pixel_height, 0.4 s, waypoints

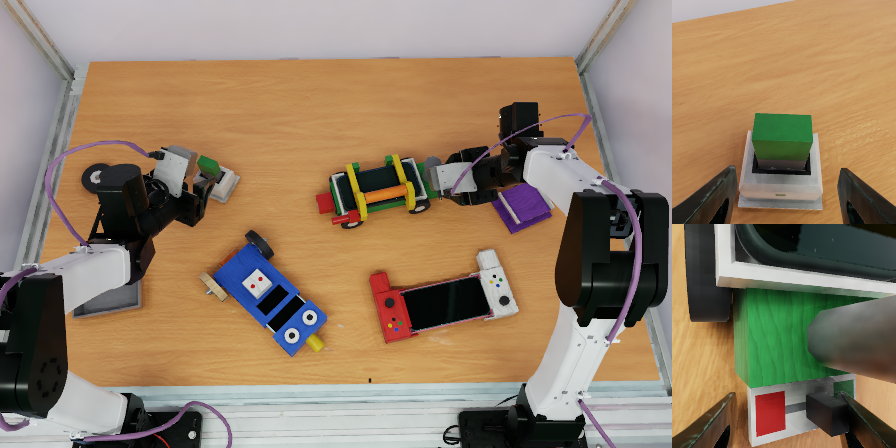R 224 833 452, -50 82 27, -20 -41 89, 51. L -245 772 426, 36 49 80, 91 -1 -40, 53. Camera 863, 1 92 40, 100 -1 0

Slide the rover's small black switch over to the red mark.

R450183037514500503489 L198178091500500500499
